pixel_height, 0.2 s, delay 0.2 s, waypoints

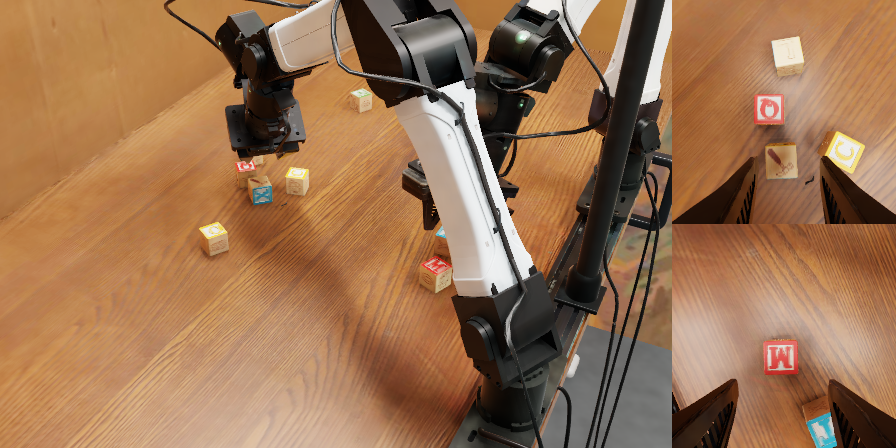R 143 605 838, -31 91 -26, -62 1 78, 58. L -106 596 1027, -14 85 51, 97 0 25, 42. Camera 673, 0 57 82, 100 0 0

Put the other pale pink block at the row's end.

R443234076497499504501 L256156075500496501501
